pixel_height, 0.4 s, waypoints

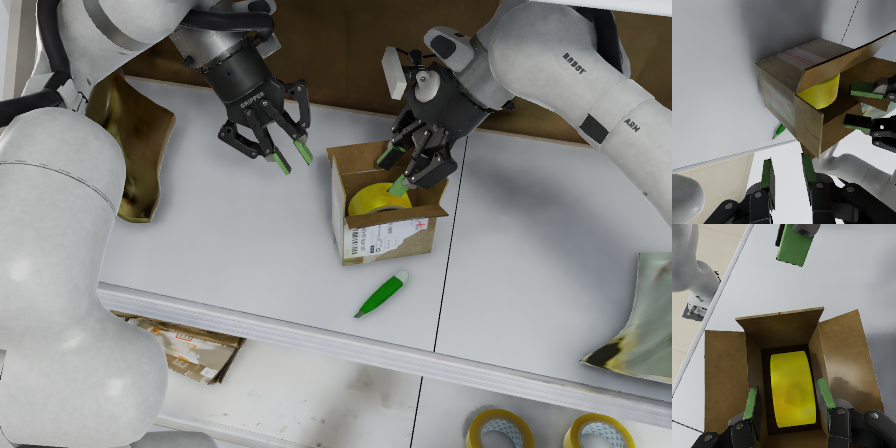R 78 586 627, -57 81 -10, -19 -1 98, 55. L -56 549 621, 51 81 -29, 86 -48 17, 30. Camera 1143, 0 74 67, 100 0 0

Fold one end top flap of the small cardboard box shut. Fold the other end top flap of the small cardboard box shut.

R408155597517500508482 L295160593500500501499
